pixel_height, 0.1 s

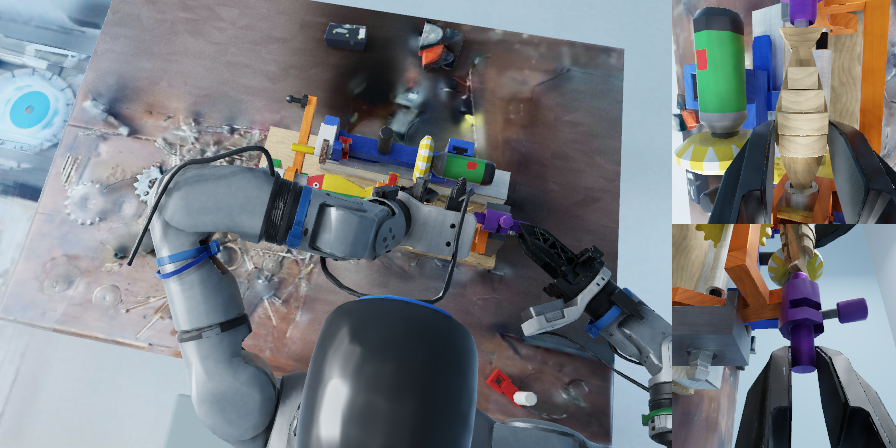R 232 730 228, -70 0 71, 0 -100 1, 14. L 114 725 259, 52 75 40, -18 55 -81, 27. Camera 859, 0 95 31, 100 0 0

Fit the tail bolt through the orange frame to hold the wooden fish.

R522233129499499500486 L429208134500500500486
